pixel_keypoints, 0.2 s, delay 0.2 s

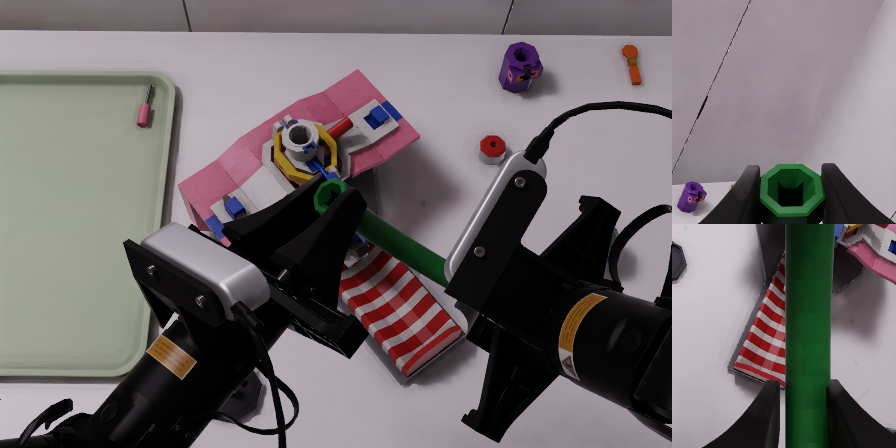R 106 51 618, -32 -10 94, 49 -87 8, 18. L -3 -15 571, 61 -75 26, 68 33 -66, 25. Camera 864, -1 -43 -90

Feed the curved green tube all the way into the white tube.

R754663493634660493670563495 L377683500514480506478455495
